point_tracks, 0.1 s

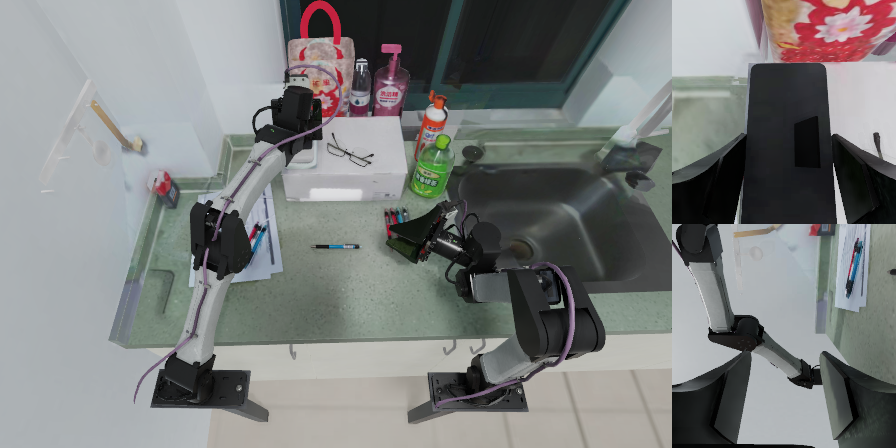R 133 24 843, -86 -43 27, 0 53 85, 60. L -99 -264 999, -3 -53 85, 100 -2 2, 71. Camera 920, 0 -52 -85
0: (443.9, 258.5, 0.811)
1: (396.7, 225.5, 0.809)
2: (392.1, 243.3, 0.876)
10: (296.7, 141.4, 0.897)
11: (316.3, 126.1, 1.000)
12: (282.6, 126.6, 0.998)

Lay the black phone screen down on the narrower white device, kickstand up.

0: (443.9, 258.5, 0.811)
1: (396.7, 225.5, 0.809)
2: (392.0, 243.3, 0.877)
10: (296.1, 141.3, 0.899)
11: (313.6, 126.2, 1.002)
12: (285.3, 126.3, 1.000)
